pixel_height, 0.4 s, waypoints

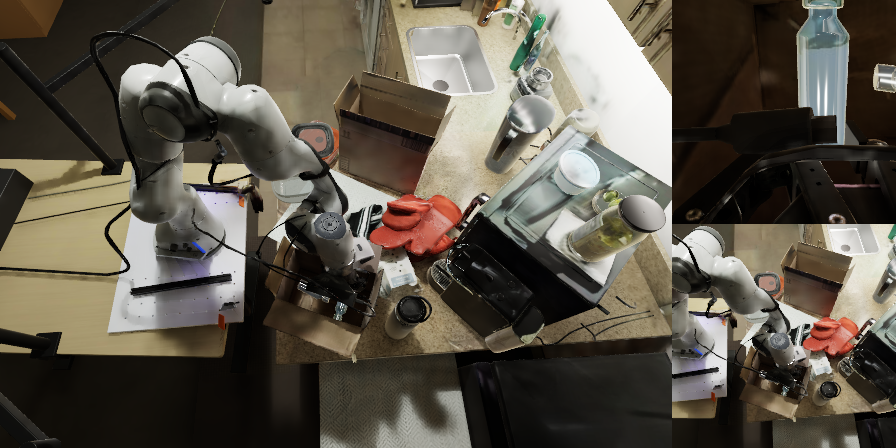R 34 1024 305, 14 98 -13, -91 18 38, 32. Camera 1128, 0 89 45, 100 0 0

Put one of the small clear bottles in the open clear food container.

R338255289505505500468
